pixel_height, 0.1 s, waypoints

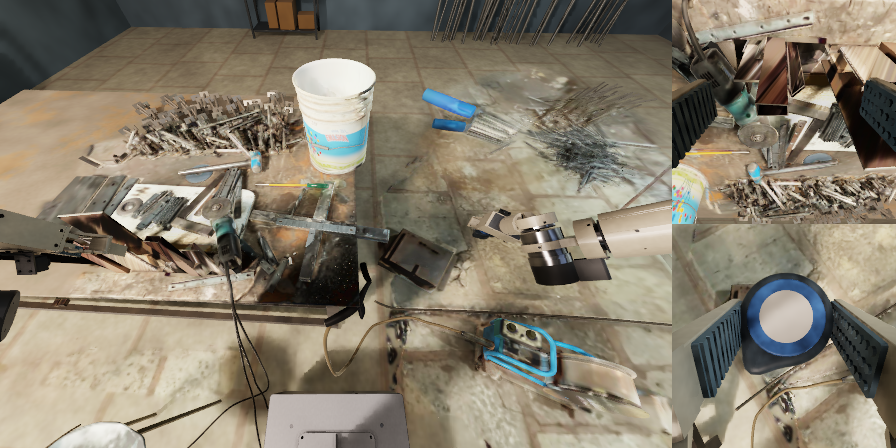R 454 595 377, 32 83 46, 83 0 -56, 46. L -461 403 207, -1 96 28, -100 -1 -1, 76. Base. Head 0 56. Camera 697, 0 83 56, 100 0 0

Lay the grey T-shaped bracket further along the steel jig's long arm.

R484231102500499500454 L103252294 B501500494 E500500
